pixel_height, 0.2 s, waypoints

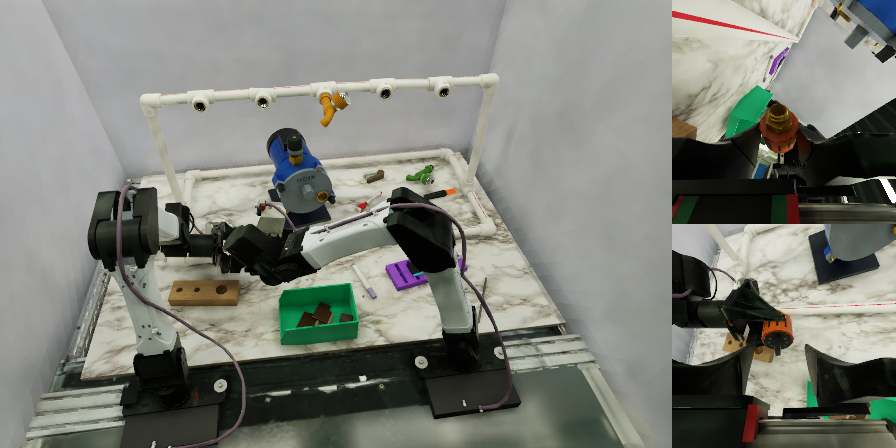R -186 746 661, -33 45 83, 94 27 23, 78. L -213 777 704, 93 28 23, 13 -85 51, 52. Camera 886, 0 70 72, 100 0 0

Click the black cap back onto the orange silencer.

R254255135499499501501 L249251112500500499459
